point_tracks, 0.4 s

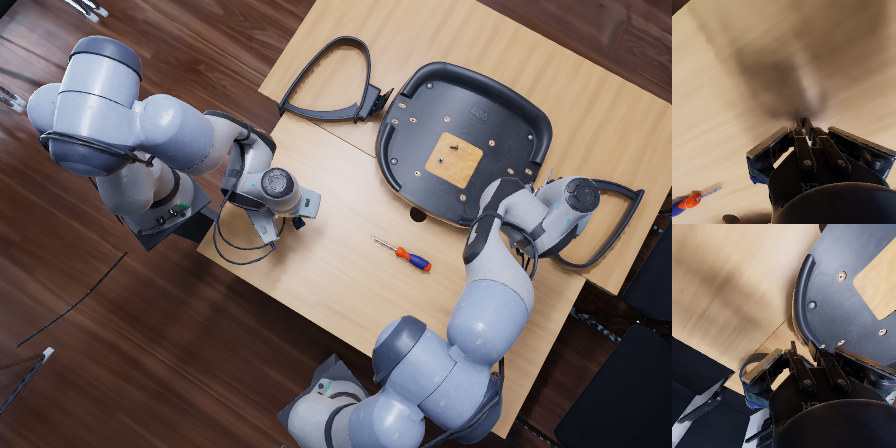R 482 -27 1217, 6 8 99, -25 -96 9, 29. L -129 -32 1349, -1 16 99, -53 -84 14, 14. Camera 1347, 0 -15 -99
0: (539.3, 208.2, 1.098)
1: (525.0, 222.5, 1.215)
2: (519.6, 204.3, 1.219)
10: (287.2, 204.3, 1.230)
11: (288.1, 208.1, 1.351)
12: (294.2, 217.8, 1.347)

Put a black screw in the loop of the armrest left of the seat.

0: (469.4, 206.0, 1.086)
1: (466.0, 219.1, 1.202)
2: (452.5, 205.7, 1.208)
10: (293.9, 163.4, 1.193)
11: (294.5, 173.5, 1.313)
12: (300.3, 177.6, 1.311)
